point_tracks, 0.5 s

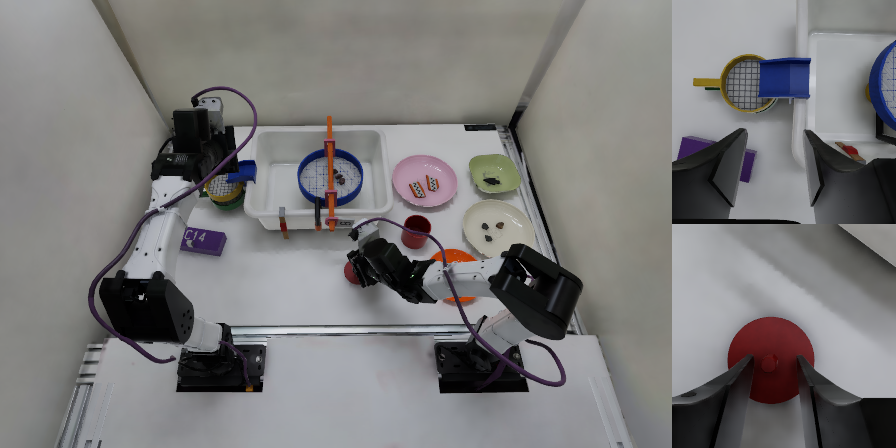R 65 109 1009, -47 -21 86, 79 -54 30, 34. L -266 -149 899, -3 -36 93, 100 -6 1, 46. Camera 959, 0 -52 -85
0: (387.2, 280.7, 0.907)
1: (352.5, 271.2, 1.001)
2: (368.4, 259.4, 1.018)
10: (208.3, 172.5, 0.787)
11: (236.8, 159.6, 0.899)
12: (208.7, 161.2, 0.899)

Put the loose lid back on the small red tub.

0: (386.4, 281.0, 0.909)
1: (351.1, 272.0, 1.002)
2: (366.7, 260.0, 1.019)
10: (208.3, 172.5, 0.787)
11: (236.8, 159.6, 0.899)
12: (208.7, 161.3, 0.899)
